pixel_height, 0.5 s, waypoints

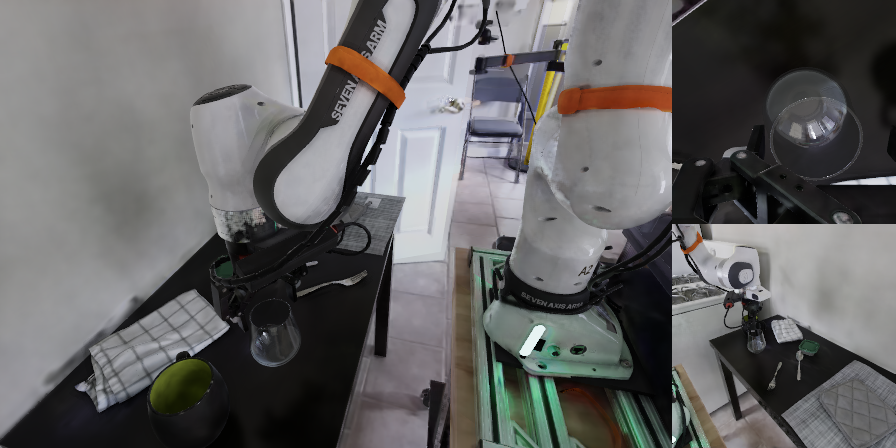R -127 415 389, 1 100 -2, -75 -1 -66, 89. Camera 534, -2 53 85, 100 4 0

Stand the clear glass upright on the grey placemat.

R273321091502499500500
